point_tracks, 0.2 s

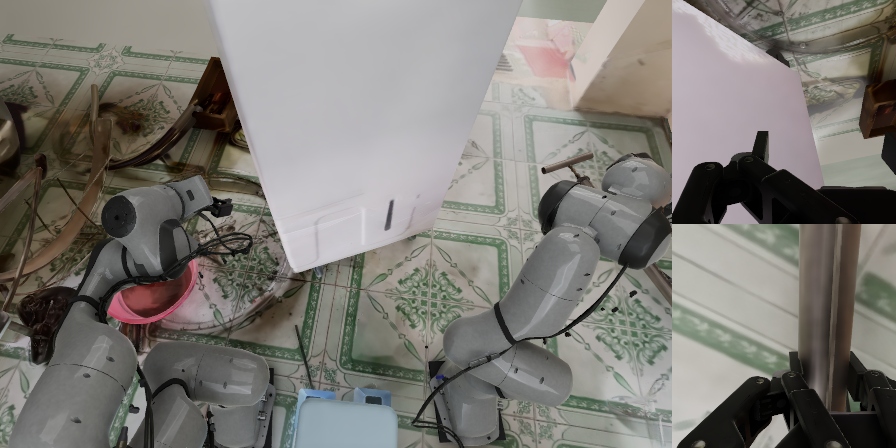R 885 26 1263, 3 46 89, 95 -30 13, 38. L -306 -71 1016, 17 -18 97, -91 -41 9, 89. Camera 1214, -1 -48 -88
0: (646.9, 213.4, 1.157)
1: (613.8, 235.1, 1.260)
2: (629.8, 229.4, 1.267)
10: (187.8, 201.5, 0.900)
11: (193.9, 186.7, 1.021)
12: (232.5, 204.2, 1.011)

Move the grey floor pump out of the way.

0: (642.1, 204.4, 1.177)
1: (615.1, 225.7, 1.280)
2: (620.0, 223.2, 1.284)
10: (190.8, 197.4, 0.917)
11: (200.6, 178.0, 1.035)
12: (235.7, 200.9, 1.026)
